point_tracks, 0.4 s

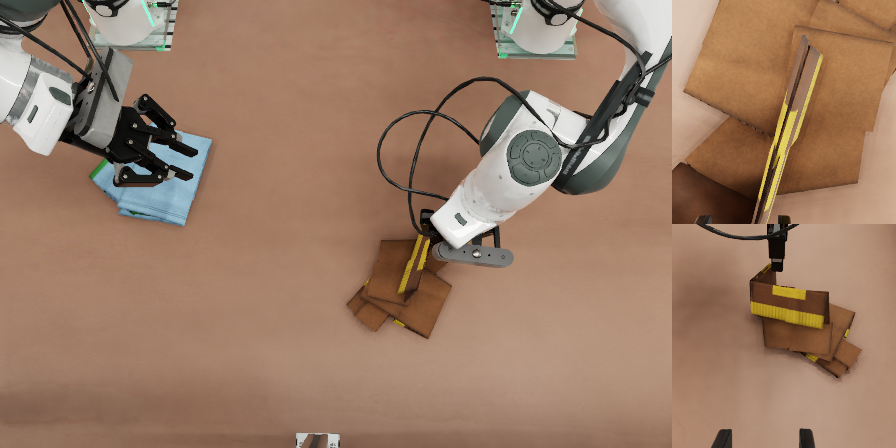R -221 -90 721, 69 31 66, -9 93 -35, 37. L 205 21 935, -11 31 94, -99 -14 -7, 36. Camera 1040, 0 -32 -95
0: (104.4, 127.7, 0.642)
1: (189.5, 146.3, 0.731)
2: (182.1, 180.5, 0.711)
10: (466.2, 214.6, 0.822)
11: (428.9, 233.2, 0.933)
12: (457.4, 237.3, 0.937)

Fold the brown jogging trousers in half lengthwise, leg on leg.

0: (104.5, 127.7, 0.642)
1: (189.5, 146.5, 0.731)
2: (182.2, 180.4, 0.712)
10: (460.2, 229.5, 0.849)
11: (420.8, 238.7, 0.960)
12: (446.6, 249.2, 0.965)
